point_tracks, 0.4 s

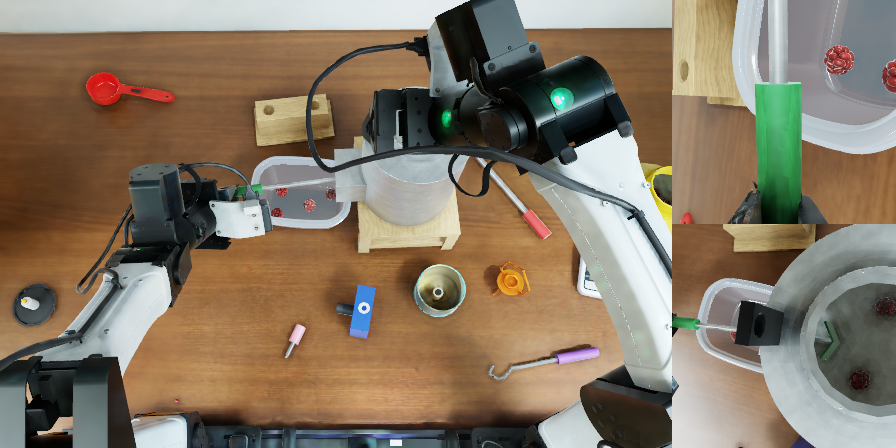R 86 -111 652, -36 -7 93, 93 -7 35, 95. L -163 -46 862, 31 -41 86, 15 91 38, 15. Camera 898, -1 -35 -94
0: (469.2, 118.2, 0.540)
1: (364.5, 129.4, 0.632)
2: (451.9, 128.4, 0.672)
10: (188.4, 226.6, 0.760)
11: (232.7, 204.7, 0.869)
12: (227.7, 183.8, 0.856)

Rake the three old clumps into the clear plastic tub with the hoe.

0: (469.2, 118.2, 0.540)
1: (364.4, 129.5, 0.632)
2: (452.0, 128.4, 0.672)
10: (196.1, 231.6, 0.750)
11: (235.6, 200.9, 0.856)
12: (232.0, 188.9, 0.848)
